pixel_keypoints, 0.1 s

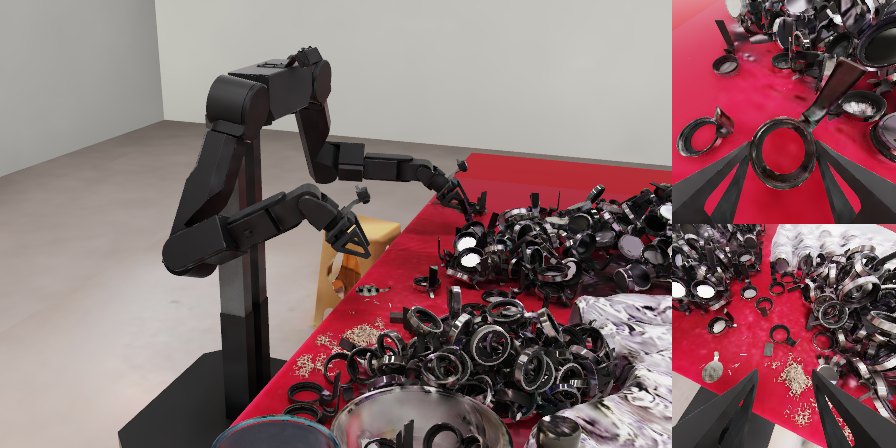R 64 55 1678, 74 63 23, 0 34 -94, 60. L 408 -63 2370, 78 61 9, -17 35 -92, 72. Base. Camera 835, 0 -94 -34

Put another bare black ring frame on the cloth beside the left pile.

R489486500528527500529546500 L597455507625495521623486505 B500500500
